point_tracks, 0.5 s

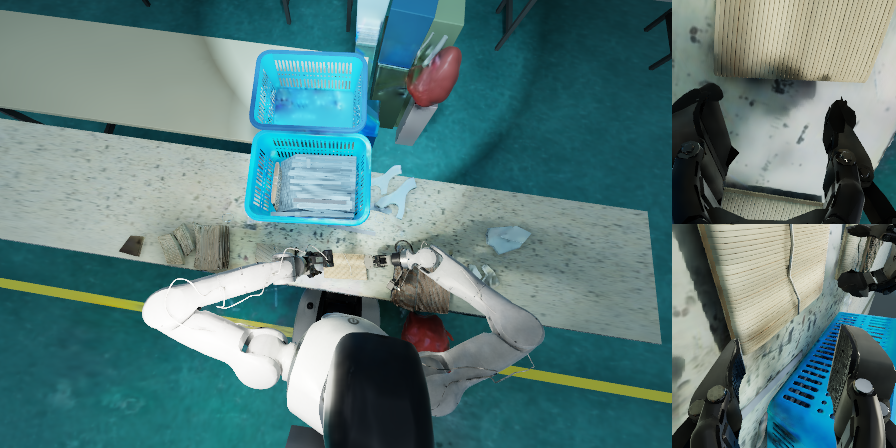R 141 167 931, -86 17 48, -50 -10 -86, 61. L -80 178 953, 41 10 90, 14 97 -17, 65. Camera 1013, 0 -18 -98
0: (395.4, 259.6, 0.874)
1: (371.5, 261.6, 0.967)
2: (364.7, 262.6, 0.896)
10: (303.3, 265.7, 0.844)
11: (319.3, 273.3, 0.945)
12: (316.9, 254.1, 0.960)

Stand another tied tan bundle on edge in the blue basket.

0: (393.0, 259.9, 0.899)
1: (369.8, 261.8, 0.991)
2: (363.1, 262.8, 0.922)
10: (306.0, 265.2, 0.874)
11: (321.2, 272.7, 0.975)
12: (318.8, 254.0, 0.990)
